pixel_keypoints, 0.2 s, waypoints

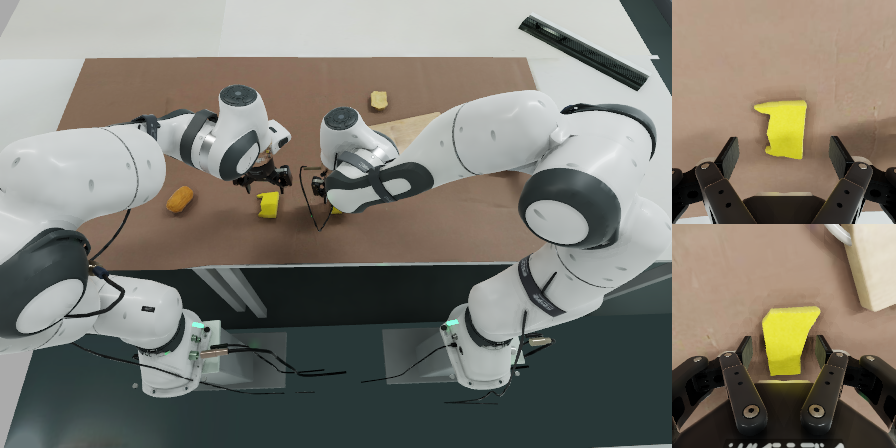R 5 -64 1031, -2 43 90, 99 15 -5, 66. L -191 -89 986, -2 45 90, 100 2 1, 87. Camera 920, 2 -43 -90

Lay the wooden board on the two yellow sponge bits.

R515416460494449465531457464 L423412500451452501409451499
